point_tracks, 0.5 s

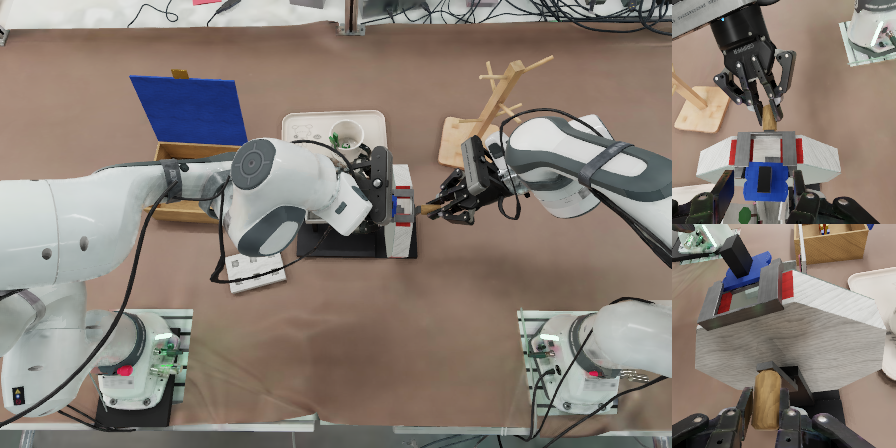R 220 -33 898, -66 36 66, 2 -87 49, 23. L 94 -41 793, 59 9 80, -2 99 -10, 49. Camera 1046, -1 -32 -95
0: (482.4, 187.0, 0.819)
1: (435.1, 217.7, 0.887)
2: (433.1, 201.2, 0.908)
10: (349.3, 193.9, 0.697)
11: (383.3, 220.5, 0.789)
12: (383.4, 185.9, 0.797)

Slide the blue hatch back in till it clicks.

0: (483.6, 186.8, 0.814)
1: (435.4, 213.0, 0.889)
2: (434.5, 205.2, 0.899)
10: (334.8, 194.3, 0.711)
11: (377.4, 219.8, 0.792)
12: (377.7, 185.2, 0.799)
